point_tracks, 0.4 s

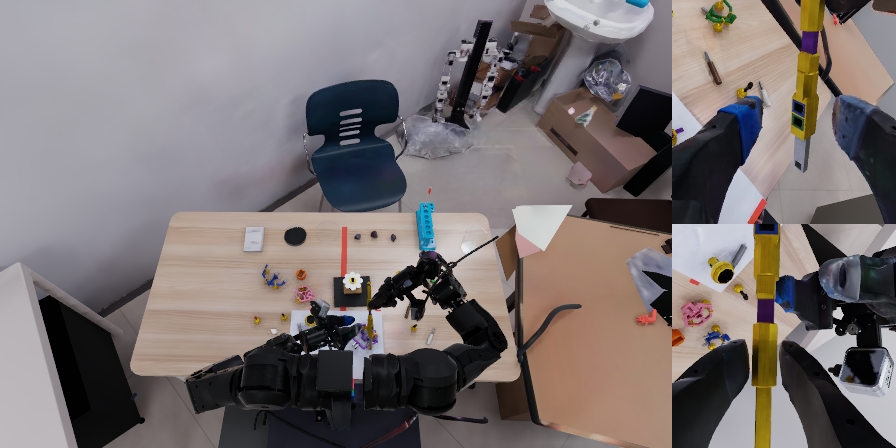R 96 217 1049, -68 59 44, -36 25 -90, 13. L 54 268 1055, 90 -24 37, 42 20 -89, 39. Camera 1249, -2 -53 -85
0: (405.6, 281.8, 0.997)
1: (373.3, 302.4, 1.064)
2: (369.9, 307.7, 1.034)
10: (315.2, 338.7, 1.011)
11: (361.2, 328.0, 1.029)
12: (351.1, 318.8, 1.081)

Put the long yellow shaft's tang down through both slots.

0: (397.2, 278.1, 0.999)
1: (368.2, 301.9, 1.065)
2: (366.2, 305.6, 1.048)
10: (315.2, 338.8, 1.011)
11: (361.1, 328.0, 1.030)
12: (351.2, 318.9, 1.081)
